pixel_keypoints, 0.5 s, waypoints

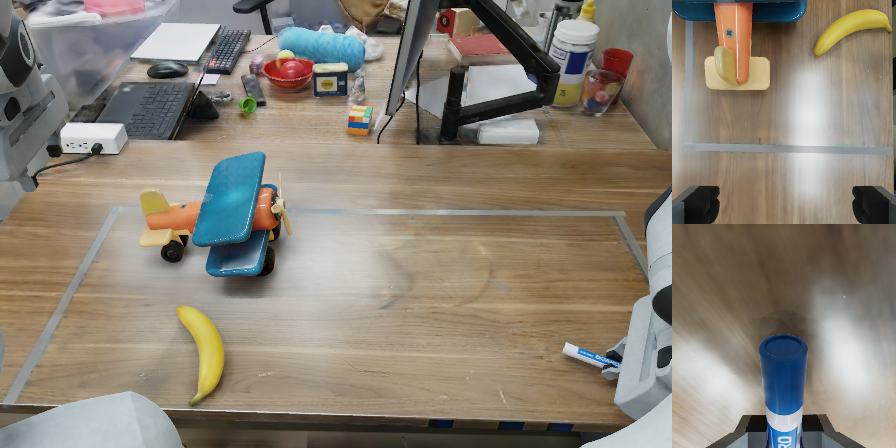R 414 209 846, -41 46 78, -47 63 -62, 16. L -444 -88 855, 3 77 64, -3 64 -77, 77. Camera 736, 0 -77 -64

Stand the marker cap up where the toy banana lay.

R843622471766639473769659491 L177305500194442498223387502
